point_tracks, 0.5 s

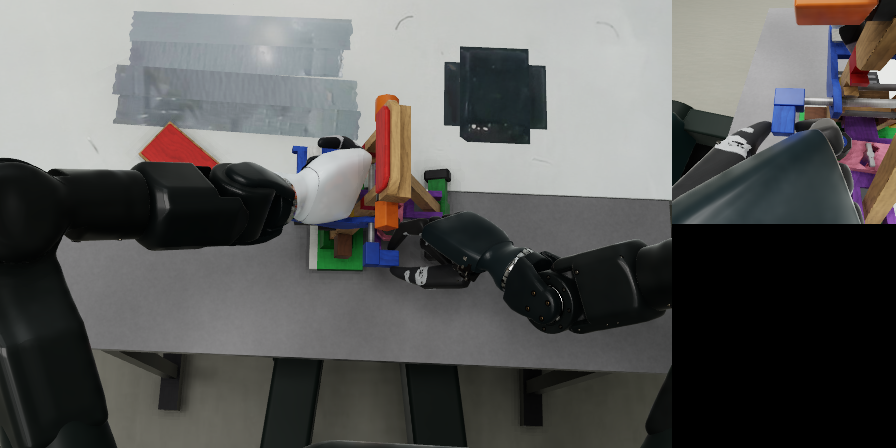R 68 43 1039, -82 25 52, -8 -94 33, 19, tips -12 75 196, -5 113 194, -15 81 136, -37 91 130, -58 103 126. L -27 -51 1047, -21 -3 98, 98 3 21, 39, tips 17 52 190, 26 143 188, 33 95 136, 54 101 128, 77 112 122. Camera 1140, 0 -26 -96
0: (478.6, 235.3, 0.977)
1: (392.3, 274.3, 1.033)
2: (389.1, 244.1, 1.045)
3: (-0.012, 0.075, 0.196)
4: (-0.005, 0.113, 0.194)
5: (-0.015, 0.081, 0.136)
6: (-0.037, 0.091, 0.130)
7: (-0.058, 0.103, 0.126)
10: (333.6, 181.1, 0.929)
11: (337.2, 183.9, 1.053)
12: (290.5, 181.8, 1.040)
13: (0.017, 0.052, 0.190)
14: (0.026, 0.143, 0.188)
15: (0.033, 0.095, 0.136)
16: (0.054, 0.101, 0.128)
17: (0.077, 0.112, 0.122)

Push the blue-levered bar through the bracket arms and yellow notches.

0: (477.4, 232.4, 0.977)
1: (390.1, 264.1, 1.035)
2: (388.4, 248.6, 1.041)
10: (333.8, 181.0, 0.929)
11: (321.9, 183.2, 1.049)
12: (306.1, 182.5, 1.044)
